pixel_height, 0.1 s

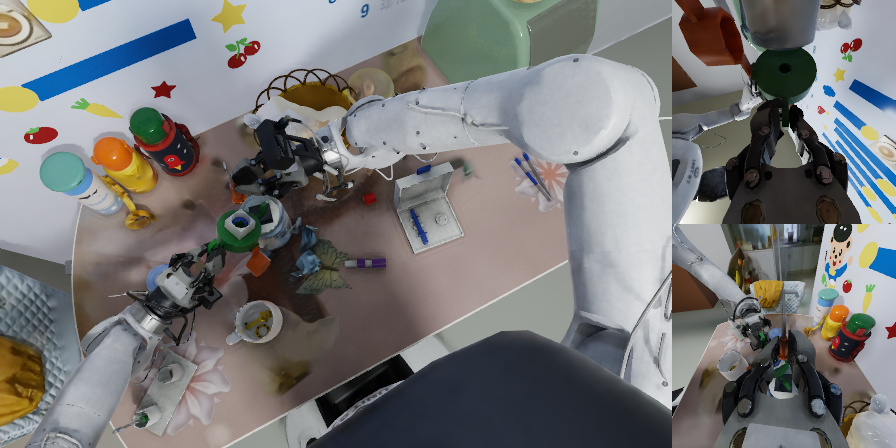R -162 633 234, -94 11 -33, -33 5 94, 10. L -222 733 147, 67 -7 74, -74 -1 68, 9. Camera 914, 0 97 26, 100 0 0

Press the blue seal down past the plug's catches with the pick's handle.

R238189277499500500490 L216250176500500500491
